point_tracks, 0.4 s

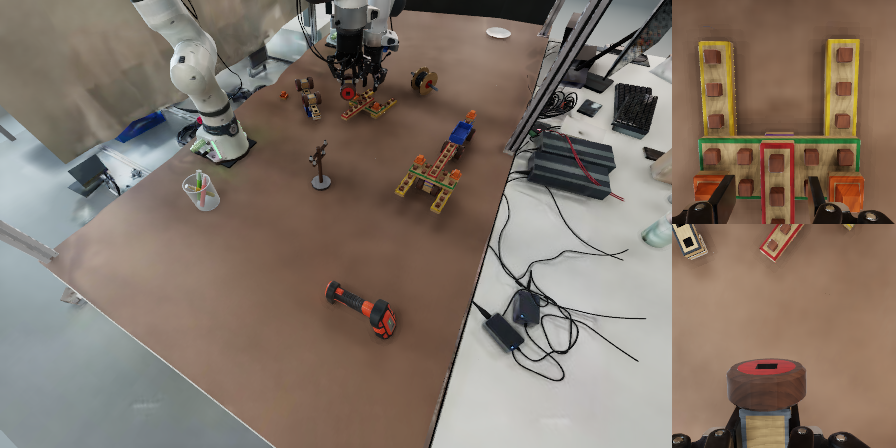R 40 -449 907, 1 57 82, 100 3 -3, 32. L 148 -596 1207, 1 56 83, 74 55 -38, 54. Camera 765, -2 -56 -83
0: (349.4, 46.1, 0.808)
1: (340.3, 86.2, 0.908)
2: (356.2, 86.4, 0.906)
10: (372.8, 57.6, 1.107)
11: (376.7, 89.9, 1.193)
12: (363.4, 83.7, 1.221)

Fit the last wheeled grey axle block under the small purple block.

0: (349.4, 46.0, 0.808)
1: (345.2, 86.2, 0.907)
2: (351.3, 86.3, 0.907)
10: (372.0, 66.0, 1.132)
11: (376.1, 97.1, 1.218)
12: (363.1, 91.0, 1.246)
